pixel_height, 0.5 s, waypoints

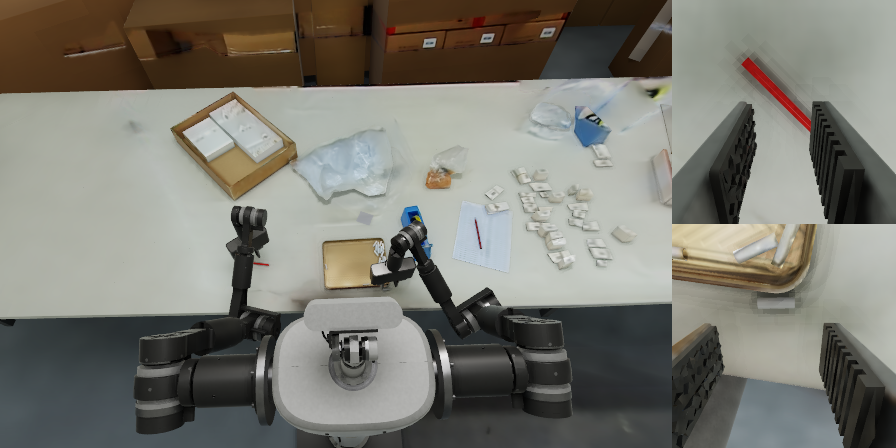R 160 1251 547, -1 100 0, 98 1 20, 44. L -337 1261 669, -1 100 0, 79 1 62, 24. Camera 1320, -2 84 54, 100 2 0

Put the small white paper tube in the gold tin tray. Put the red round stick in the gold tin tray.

R388288050499498499499 L257259047500479499499
